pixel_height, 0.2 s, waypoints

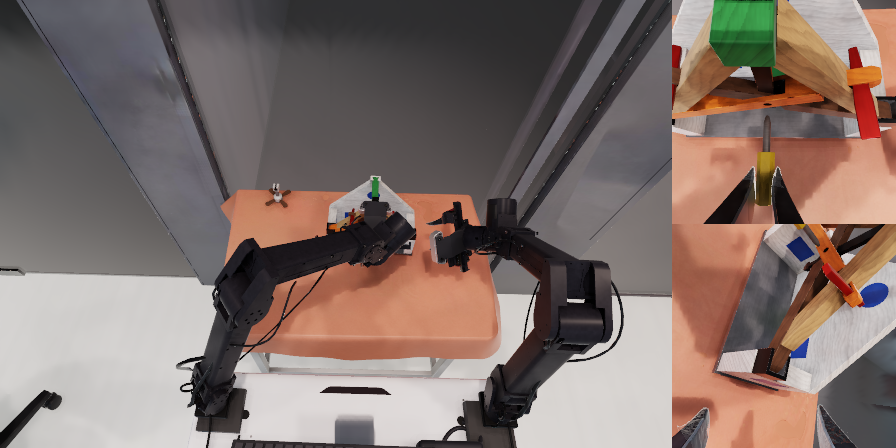R 251 859 553, -65 62 45, -16 -69 71, 60. L 91 852 532, 5 78 63, 100 0 -8, 10. Camera 991, 0 82 57, 100 0 0

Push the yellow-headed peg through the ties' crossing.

R435236131500500500501 L372240141502501499490
